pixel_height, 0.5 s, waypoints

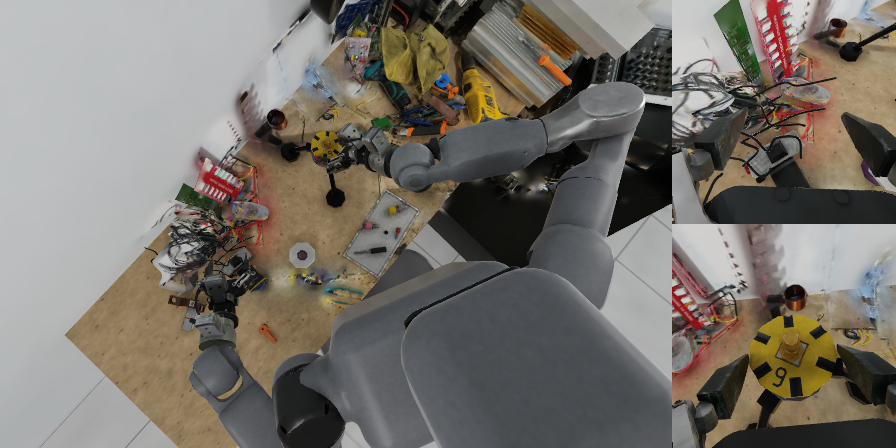R -20 923 325, -63 67 39, 58 7 81, 86. L -277 917 20, -12 58 80, 99 -1 16, 88. Camera 1094, 0 99 12, 100 0 0

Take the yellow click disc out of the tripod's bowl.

R326145169500500500496
